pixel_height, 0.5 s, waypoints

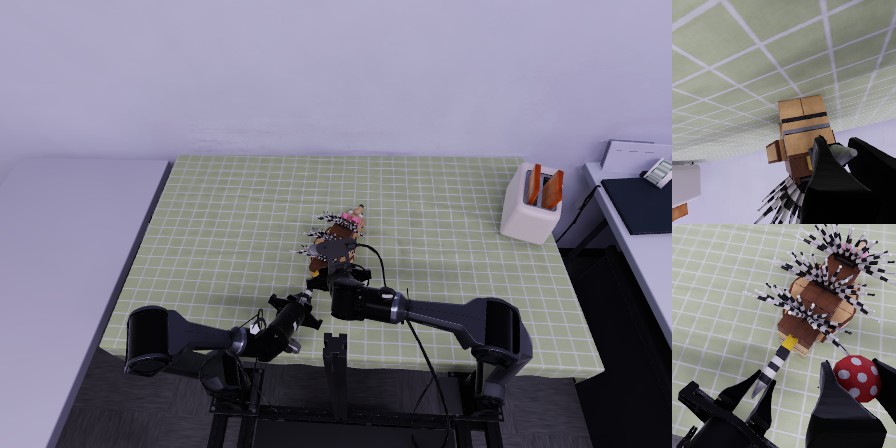R -19 802 417, -11 76 64, 99 0 16, 31. L -109 934 402, 23 63 74, -88 -19 44, 18. Camera 1016, -2 82 57, 100 2 0

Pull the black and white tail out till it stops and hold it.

R336272214500500500469 L302303082499500499482
